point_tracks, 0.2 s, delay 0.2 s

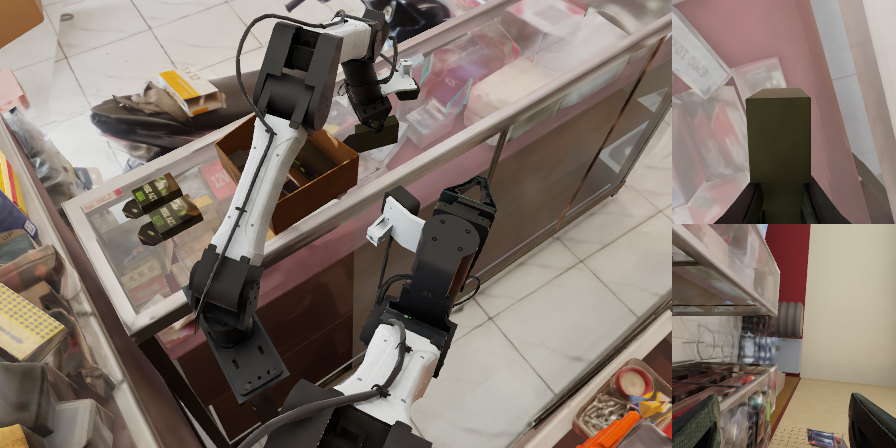R 177 -28 700, 43 -63 65, 8 -69 -72, 63. L 84 -210 1113, 26 48 84, 32 78 -54, 21. Camera 957, 0 -56 -83
0: (443.1, 264.9, 0.622)
1: (462.8, 224.7, 0.730)
2: (479.6, 179.3, 0.670)
10: (363.4, 83.3, 1.013)
11: (379.5, 130.0, 1.102)
12: (372.6, 116.8, 1.124)

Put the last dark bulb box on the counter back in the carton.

0: (442.9, 265.1, 0.622)
1: (462.6, 225.2, 0.730)
2: (479.6, 179.2, 0.669)
10: (364.1, 82.2, 1.014)
11: (379.6, 128.4, 1.105)
12: (373.3, 116.9, 1.124)
